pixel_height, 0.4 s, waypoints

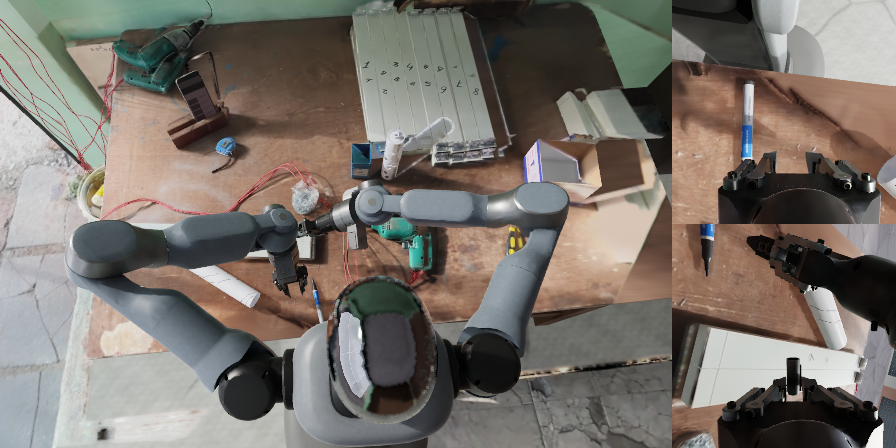R -142 1083 399, -78 63 -2, -60 -76 -25, 16. L -124 1160 255, 6 96 -28, -98 0 -22, 32. Camera 1201, -1 93 37, 100 1 0

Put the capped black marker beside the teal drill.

R288236118500500500484 L316302040501498500499
